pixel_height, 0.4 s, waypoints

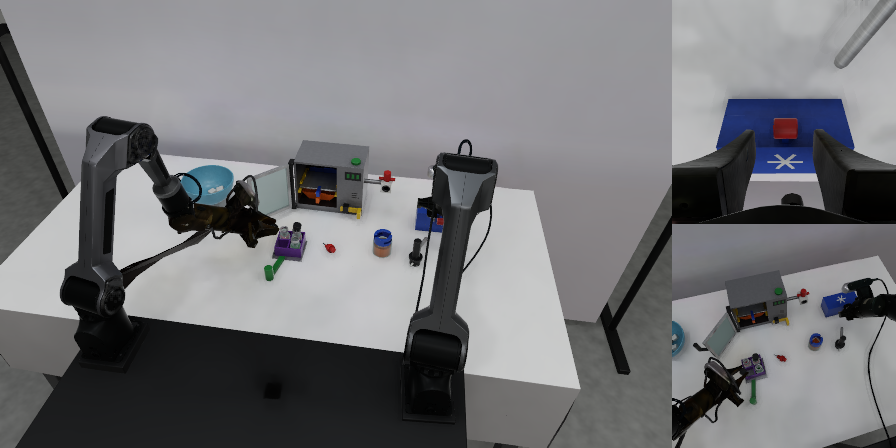R 273 799 962, 7 88 47, -99 0 15, 41. L -160 789 913, 80 48 36, -34 -12 93, 21. Camera 888, 0 65 76, 100 0 0

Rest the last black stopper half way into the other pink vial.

R444216089500500500501 L279217100495500483495
